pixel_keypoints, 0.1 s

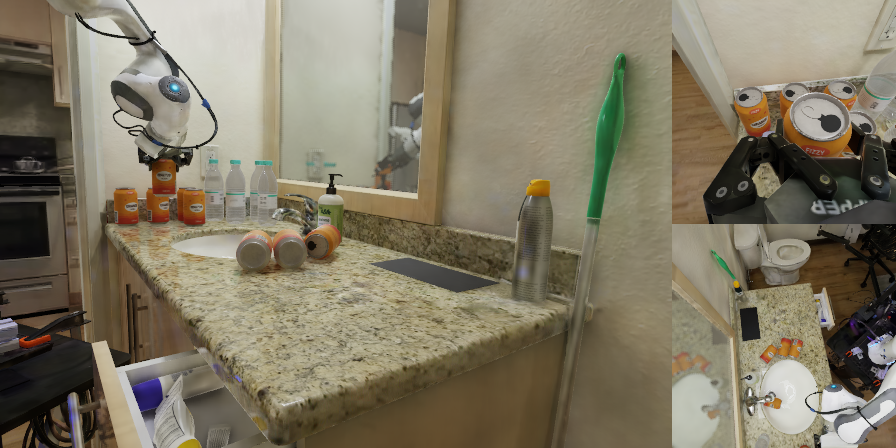R -504 -164 1213, -41 41 82, 89 -1 45, 66. Camera 211, 3 -99 -15

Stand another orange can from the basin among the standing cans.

R332404521321436527338437512
